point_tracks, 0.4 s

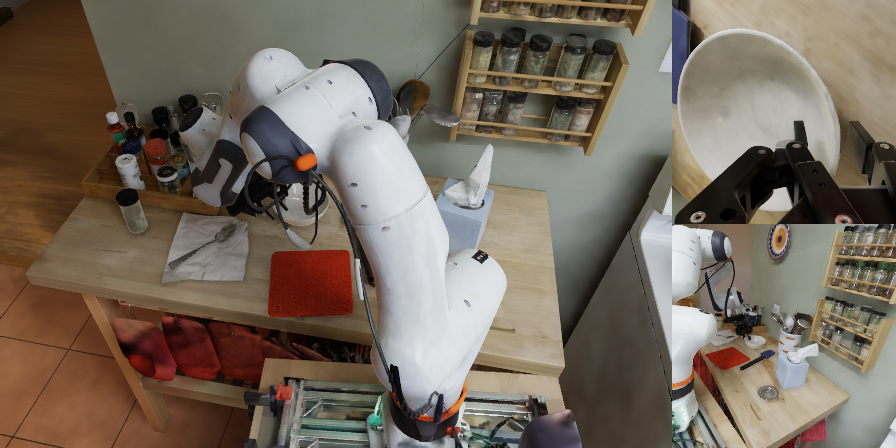R -144 -34 1330, 43 51 74, -83 54 11, 36. Camera 964, 0 -70 -71
0: (251.0, 182.4, 1.241)
1: (286.9, 204.0, 1.327)
2: (268.3, 216.3, 1.333)

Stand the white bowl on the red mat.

0: (250.5, 181.6, 1.237)
1: (286.4, 203.4, 1.323)
2: (267.8, 215.7, 1.329)
